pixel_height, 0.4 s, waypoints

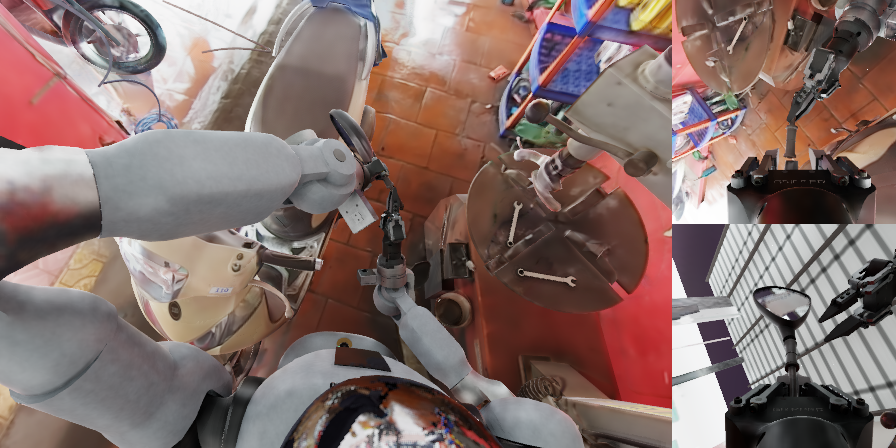R 135 695 354, -4 -68 74, 21 -73 -66, 9. L 88 619 343, 39 81 43, -77 55 -33, 37. Camera 962, 0 93 36, 100 0 0

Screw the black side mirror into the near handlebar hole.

R393191270500500500491 L379179335499502502501
